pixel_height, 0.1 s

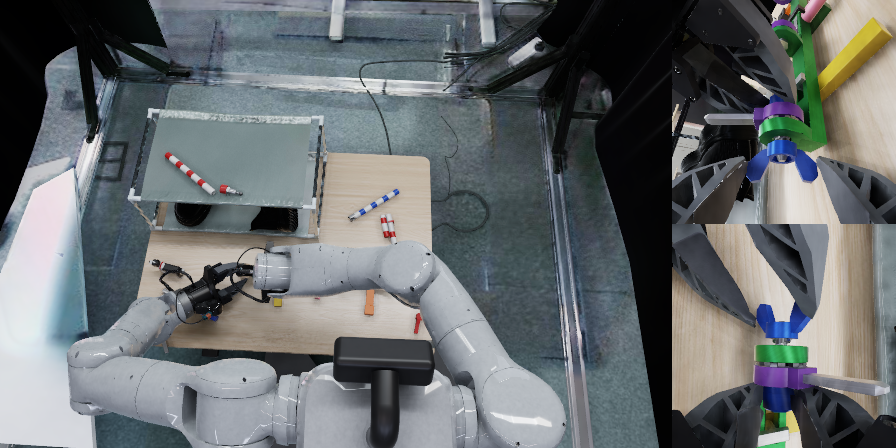R -186 1247 382, -26 92 29, 7 -28 96, 21. L -247 1249 380, 75 36 55, -5 86 -50, 47. Camera 1304, 0 92 38, 100 0 0

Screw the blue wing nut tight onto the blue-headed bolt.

R266272058500500500488 L242273055500500500490
